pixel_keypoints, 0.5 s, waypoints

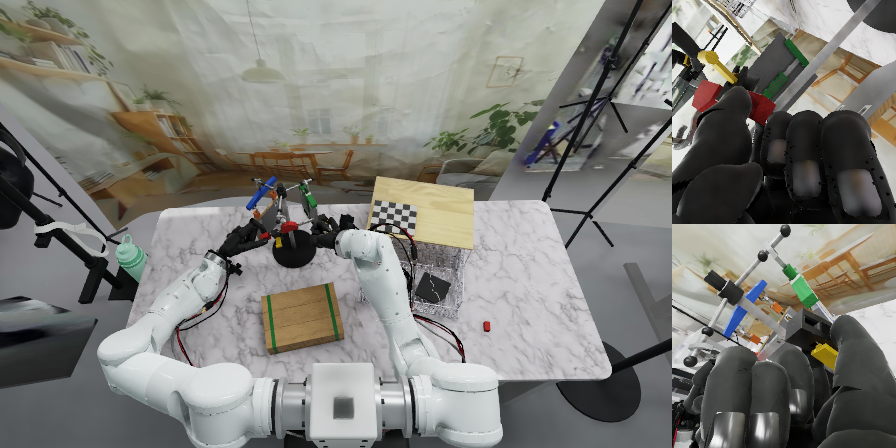R -35 -4 1203, 7 -49 87, 93 -28 -23, 18, tips 5 -128 191, 19 -146 185, 11 -119 114, 15 -111 103, 21 -115 96. L -224 38 1227, 98 -2 21, -13 -84 52, 15, tips -22 143 198, -16 154 196, -11 118 119, -7 115 105, 2 117 92. Camera 1290, -3 -56 -83

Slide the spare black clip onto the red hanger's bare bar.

R481526498483499496490495499t500500500i500500500 L391519500430514497430522503t500500500m500500500l500500500
